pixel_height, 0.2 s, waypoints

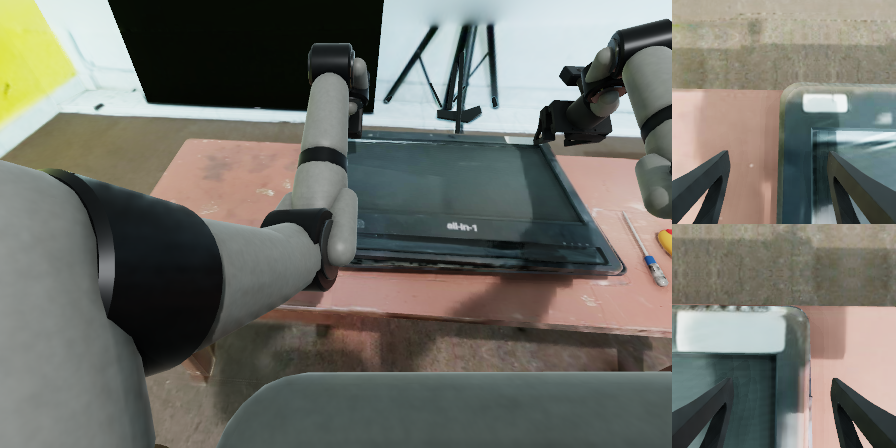R 459 400 600, 3 89 45, 100 0 -6, 61. L 2 403 631, 3 81 58, 100 1 -6, 61. Base. Camera 482, 0 74 67, 100 -1 0

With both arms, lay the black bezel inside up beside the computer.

R552143078500500500501 L337134075500500500501 B500500500
